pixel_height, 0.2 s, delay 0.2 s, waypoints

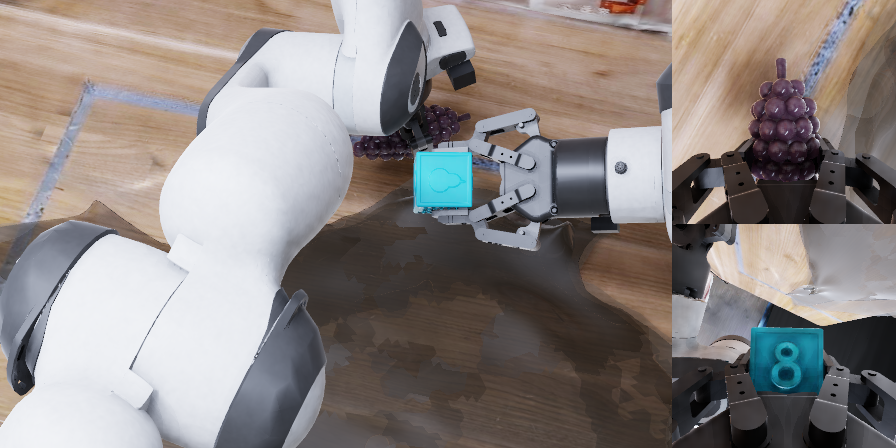R 112 814 472, -93 34 15, -2 36 -93, 51. L 96 992 648, 21 98 6, 29 0 -96, 44. Camera 1045, 0 89 46, 100 0 0

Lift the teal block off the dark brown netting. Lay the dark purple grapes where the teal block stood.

R448183233497503503460 L414137041500500500460
